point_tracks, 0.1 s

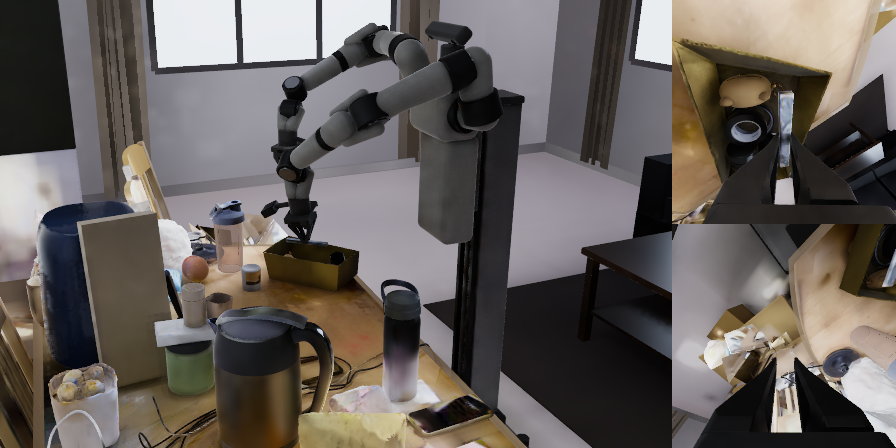R -141 -149 2254, 0 94 33, -36 31 -88, 21. L -83 40 2072, 13 85 52, 28 -53 80, 13. Camera 845, 0 -94 -34
0: (287.7, 134.3, 2.214)
1: (291.4, 172.1, 2.272)
2: (285.6, 175.6, 2.236)
10: (298.9, 200.7, 2.011)
11: (307.5, 235.3, 2.086)
12: (303.7, 241.8, 2.059)

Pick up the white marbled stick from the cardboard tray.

0: (287.7, 134.4, 2.214)
1: (291.5, 172.2, 2.272)
2: (285.7, 175.7, 2.236)
10: (298.6, 199.8, 2.009)
11: (306.4, 235.6, 2.079)
12: (304.2, 239.6, 2.063)
